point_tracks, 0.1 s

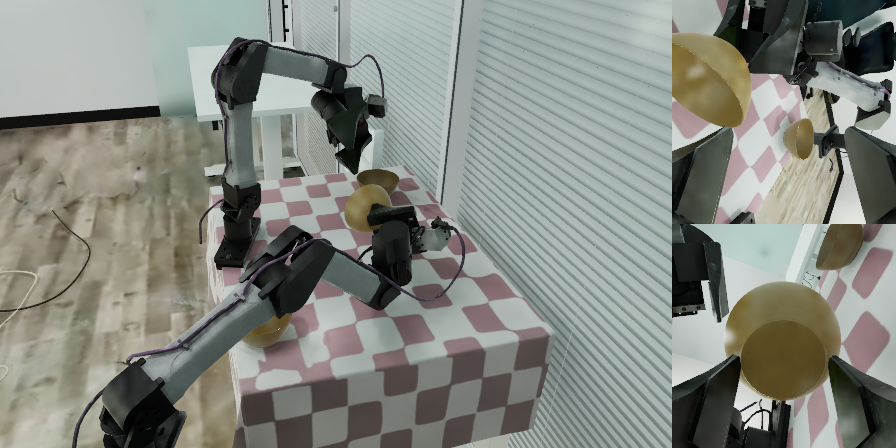R 104 -9 1246, 9 -61 78, 33 76 56, 68. L 39 -152 1258, 55 69 -48, -14 -48 -86, 86. Camera 725, 0 -86 -50
0: (380.9, 255.3, 1.152)
1: (376.9, 204.4, 1.222)
2: (388.2, 234.7, 1.271)
10: (324.6, 124.6, 1.316)
11: (350.4, 142.3, 1.213)
12: (355.9, 170.1, 1.304)

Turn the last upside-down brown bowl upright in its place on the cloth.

0: (383.6, 248.5, 1.143)
1: (382.8, 199.2, 1.208)
2: (388.7, 214.4, 1.240)
10: (330.6, 132.3, 1.303)
11: (357.6, 148.1, 1.197)
12: (363.0, 177.5, 1.287)
